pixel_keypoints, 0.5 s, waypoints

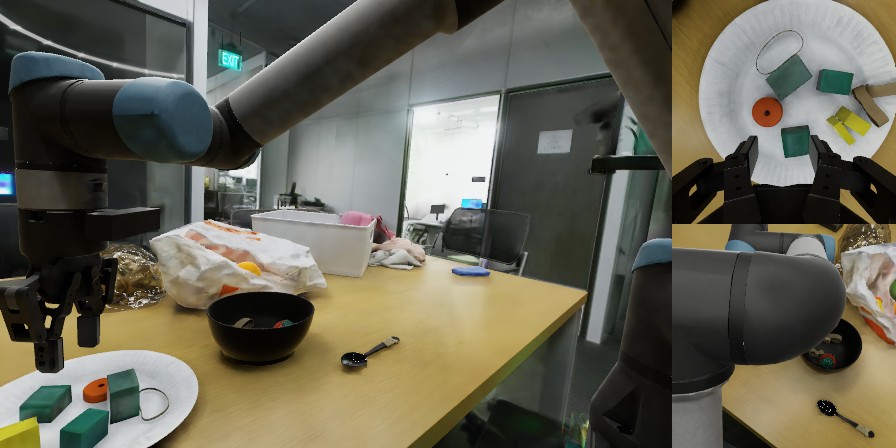R -300 136 371, -6 99 12, 2 12 -99, 46. Camera 276, 7 -99 -12

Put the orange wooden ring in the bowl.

R237515504262650509214693498
